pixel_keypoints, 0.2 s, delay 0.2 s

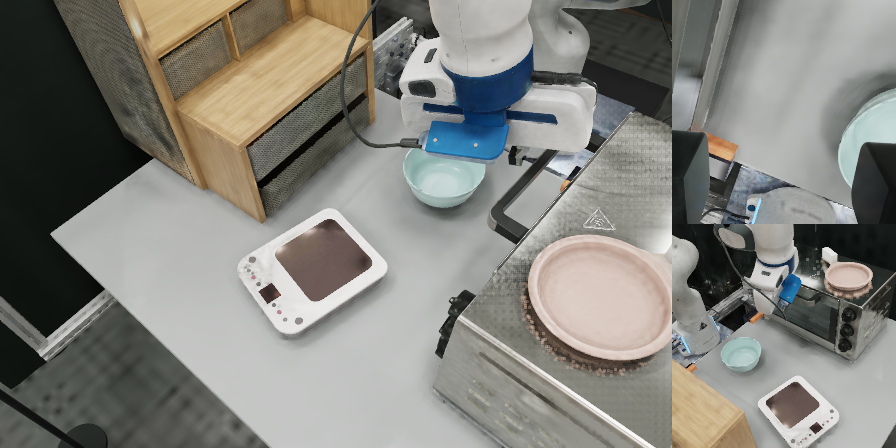R 189 -84 665, 29 56 77, -87 -18 46, 32. Camera 715, -8 -61 -79

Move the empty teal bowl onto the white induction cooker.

R572308660610390652577397637
